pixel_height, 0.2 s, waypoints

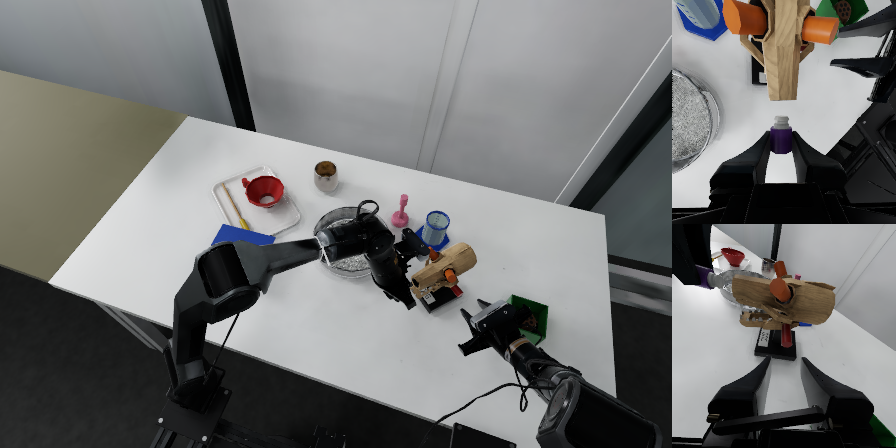R 299 821 351, -30 47 83, 87 -22 45, 35. L 126 790 381, 30 95 -4, 45 -17 -87, 26. Camera 928, 0 82 58, 100 1 0

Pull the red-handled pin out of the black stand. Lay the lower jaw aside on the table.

R474309107500500500499 L398290138501498499488
